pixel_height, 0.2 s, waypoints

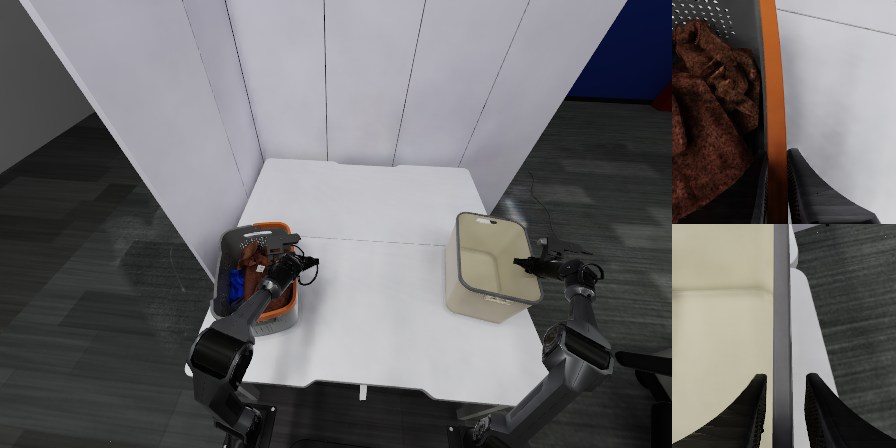R 678 782 505, 12 77 62, 96 7 -28, 22. L -139 773 504, -11 80 59, 99 1 16, 10. Camera 960, 0 75 66, 100 -1 0

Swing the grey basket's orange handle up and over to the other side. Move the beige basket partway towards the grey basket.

R528264183502500499478 L293261203503500487490
